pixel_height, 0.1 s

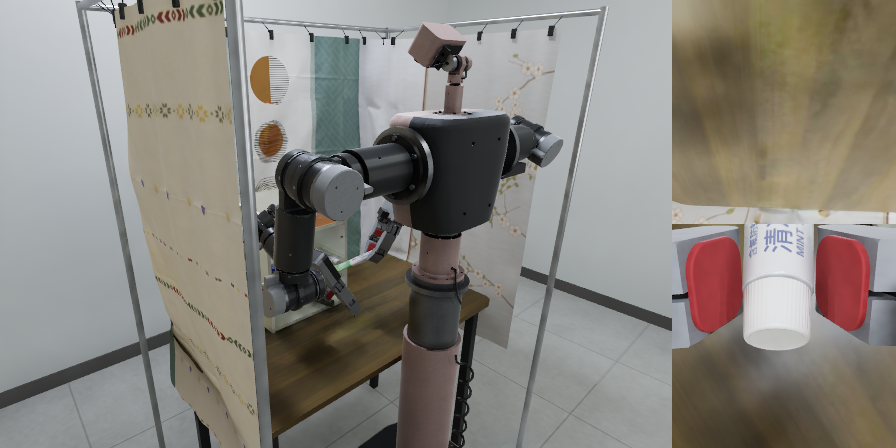R 112 574 1254, -43 90 -7, -12 2 99, 23. L 20 700 1180, 41 84 35, -65 1 76, 106. Camera 805, 0 34 94, 100 0 0

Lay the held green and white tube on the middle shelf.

R365256239498510501499 L342303105
